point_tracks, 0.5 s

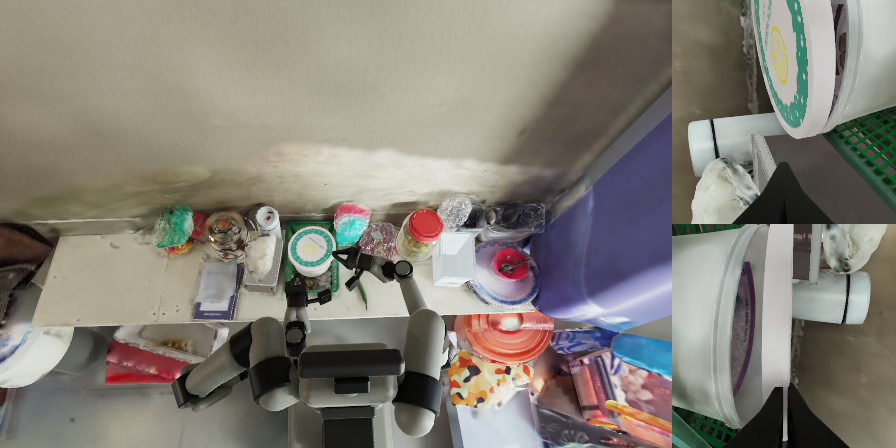R -3 104 1321, -94 -23 27, -13 -50 -86, 2. L -127 170 1258, -4 -67 74, 0 74 67, 0. Camera 1350, 1 -47 -89
0: (368.3, 262.9, 1.288)
1: (335.5, 255.5, 1.330)
2: (334.7, 252.7, 1.312)
10: (296.4, 305.9, 1.169)
11: (297.8, 277.6, 1.264)
12: (297.4, 273.6, 1.251)

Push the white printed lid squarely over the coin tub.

0: (367.7, 265.2, 1.301)
1: (335.3, 257.9, 1.344)
2: (334.5, 255.5, 1.327)
10: (296.4, 305.8, 1.169)
11: (297.8, 277.5, 1.264)
12: (297.4, 273.6, 1.251)
